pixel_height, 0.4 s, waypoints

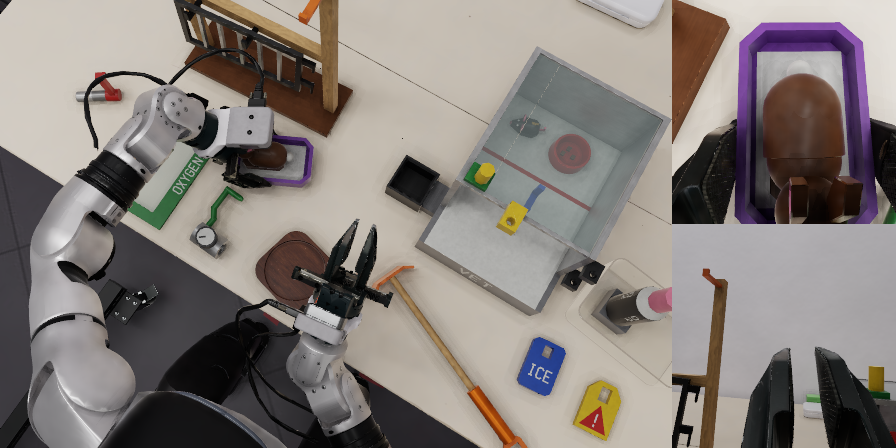R 28 649 148, 29 -60 75, 91 -6 -41, 15. L -96 823 293, 63 78 -5, -8 0 -100, 68. Camera 849, 0 97 24, 100 0 0

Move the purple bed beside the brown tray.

R362232200500500500501 L270158030500501497459
